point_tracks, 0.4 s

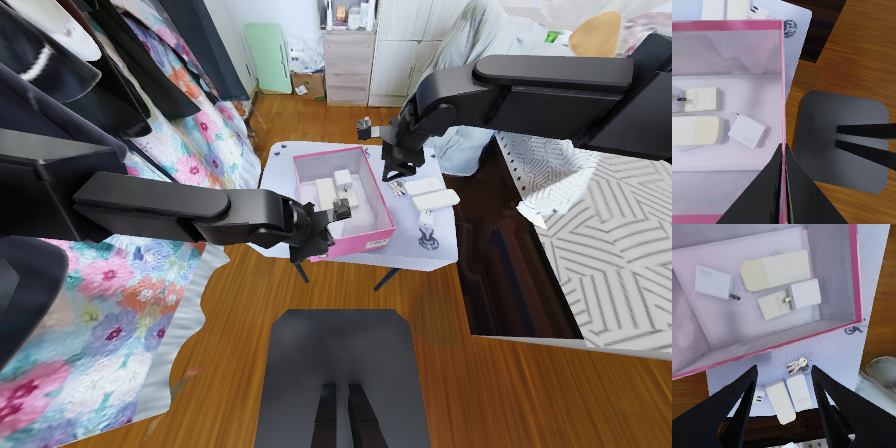R 120 -135 449, -23 33 92, 5 -93 35, 60. L -14 41 410, 55 30 78, 19 86 -48, 2. Base. Camera 472, 0 -49 -87
0: (417.8, 127.1, 0.339)
1: (387.1, 181.8, 0.435)
2: (385.7, 153.9, 0.463)
10: (288.4, 226.5, 0.317)
11: (330.5, 247.4, 0.405)
12: (328.7, 238.1, 0.415)
base: (0.000, 0.000, 0.000)

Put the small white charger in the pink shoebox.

0: (432.1, 134.4, 0.342)
1: (404.8, 189.4, 0.437)
2: (393.4, 161.6, 0.464)
10: (288.8, 225.8, 0.317)
11: (330.9, 246.0, 0.405)
12: (329.3, 237.7, 0.415)
